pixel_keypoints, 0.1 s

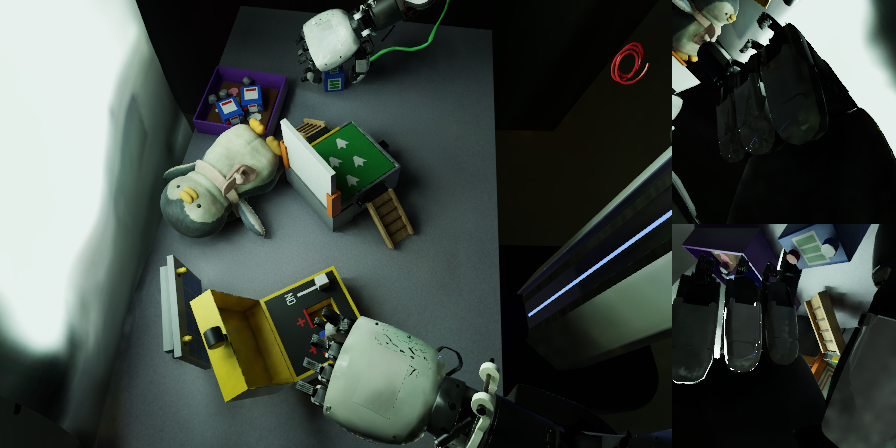R -1 -300 875, 4 64 76, 99 -13 6, 54, tips 40 112 71, 44 33 77, 24 75 5, 38 73 -10, 51 70 -25. L 24 137 480, -6 -35 93, -92 -33 -19, 35, tips 34 -99 76, 37 -39 78, 22 -73 12, 37 -72 -1, 51 -71 -14. Camera 678, 0 -46 -89

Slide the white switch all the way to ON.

R496184506479278503518271503t500500500i500500500l500500500 L537811500496671498546693501t500501500i500500500
